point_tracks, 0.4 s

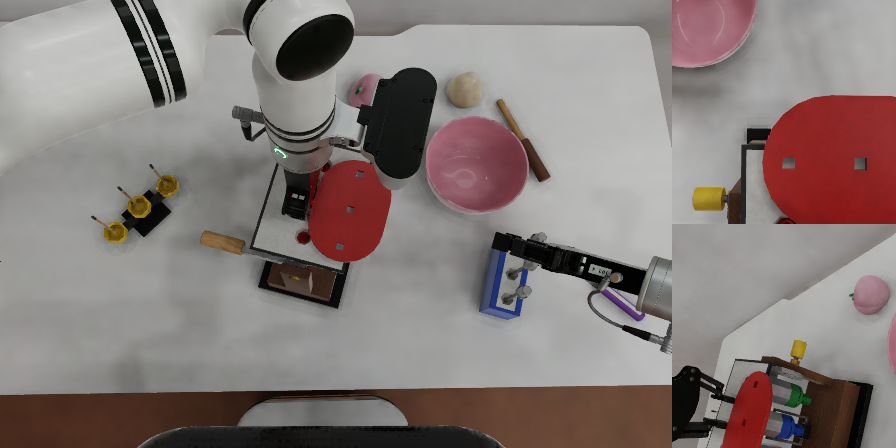R 199 23 604, -79 -26 55, 56 4 83, 30. L -34 -34 615, -3 27 96, -26 93 -26, 26. Camera 782, 3 -27 -96
0: (627.8, 277.8, 0.538)
1: (505.4, 243.7, 0.583)
2: (518.2, 244.0, 0.625)
10: (302.8, 153.3, 0.499)
11: (300.8, 212.8, 0.609)
12: (311.7, 175.9, 0.621)

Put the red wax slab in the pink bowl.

0: (521.2, 276.7, 0.581)
1: (420.6, 226.2, 0.585)
2: (418.6, 237.8, 0.630)
10: (302.6, 153.4, 0.500)
11: (300.9, 212.3, 0.609)
12: (311.5, 176.5, 0.621)
